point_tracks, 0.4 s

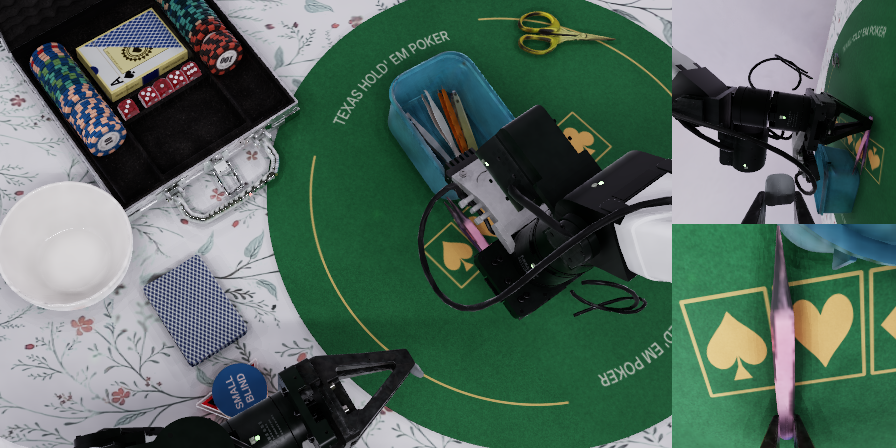R 166 48 918, -14 25 96, 81 -53 25, 9. L 47 111 757, 86 -46 22, -5 36 93, 17. Camera 879, 5 -36 -93
0: (557.0, 247.0, 0.803)
1: (499.8, 283.6, 0.914)
2: (523.0, 267.1, 0.922)
10: (261.2, 444.5, 0.730)
11: (394.1, 371.5, 0.774)
12: (399.1, 361.0, 0.740)

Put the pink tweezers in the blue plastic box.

0: (564.2, 258.6, 0.782)
1: (506.9, 296.1, 0.893)
2: (527.4, 279.9, 0.900)
10: (261.1, 444.2, 0.730)
11: (394.2, 371.3, 0.773)
12: (399.0, 361.1, 0.740)
